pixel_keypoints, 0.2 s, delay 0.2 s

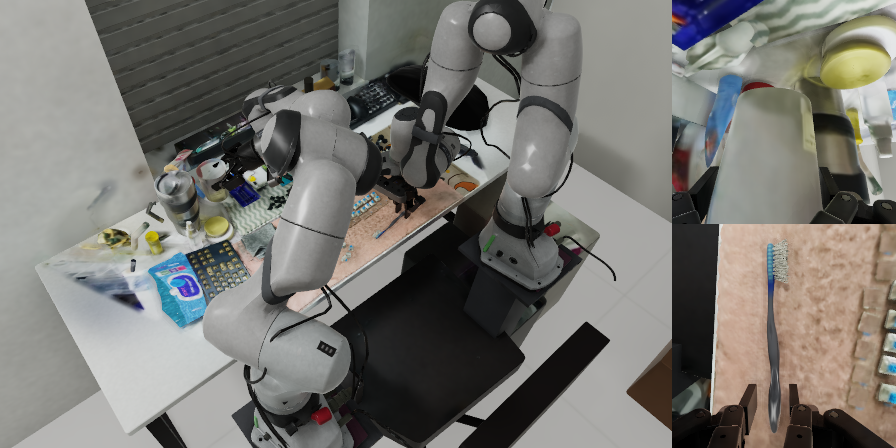R 198 -38 1522, 5 67 74, -72 -49 49, 30. L -343 -132 1452, -83 41 38, 10 78 -62, 80. Camera 1176, 0 -64 -77

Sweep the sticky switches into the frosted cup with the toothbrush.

R567438503571487504561477501 L412399494378438501380416484
